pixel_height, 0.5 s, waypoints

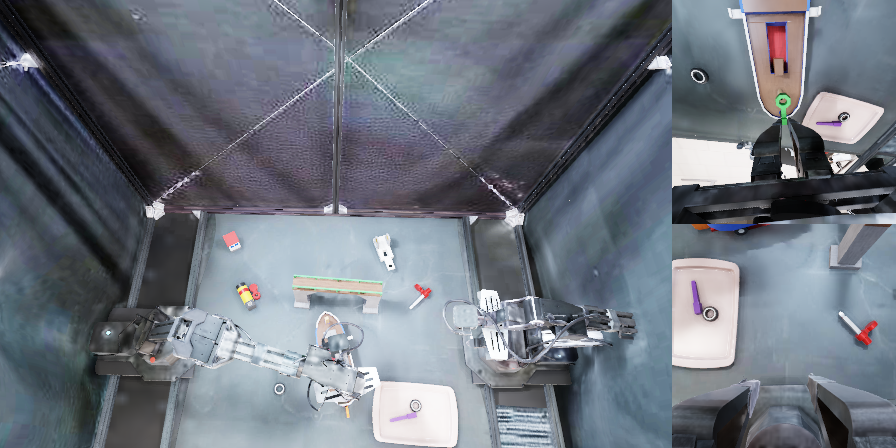R 332 1026 218, -34 94 1, 3 0 100, 38. L 42 1139 93, 2 100 2, 97 -2 25, 7. Camera 1251, 1 90 44, 100 -1 0

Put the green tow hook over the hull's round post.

R468333226500500500499 L345393101500500501493
